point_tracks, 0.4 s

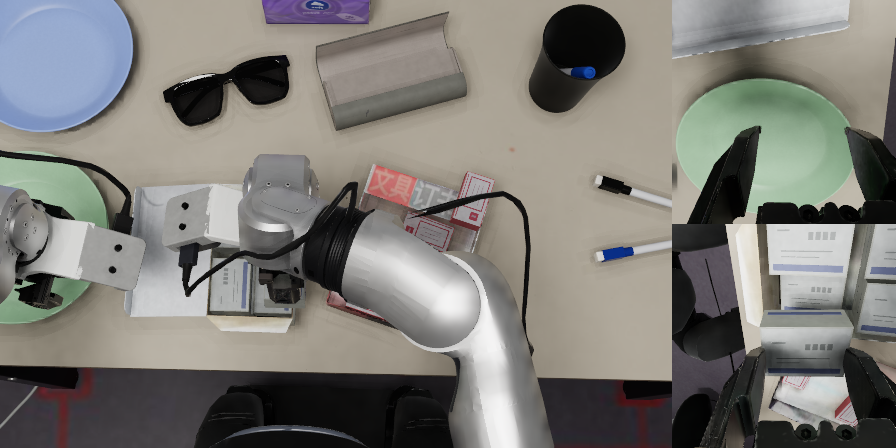R -47 47 827, 0 42 91, 2 -91 42, 48. L -267 43 840, 0 25 97, -19 95 -25, 57. Camera 905, 0 -24 -97
0: (280.1, 220.1, 0.718)
1: (285.9, 305.9, 0.813)
2: (289.1, 240.6, 0.841)
10: (19.0, 238.6, 0.724)
11: (52.2, 306.0, 0.830)
12: (73.4, 230.1, 0.849)

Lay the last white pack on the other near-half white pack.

0: (263.8, 216.6, 0.717)
1: (272.3, 295.5, 0.816)
2: (275.2, 240.5, 0.839)
10: (8.5, 240.1, 0.724)
11: (43.1, 306.7, 0.831)
12: (64.3, 231.4, 0.850)
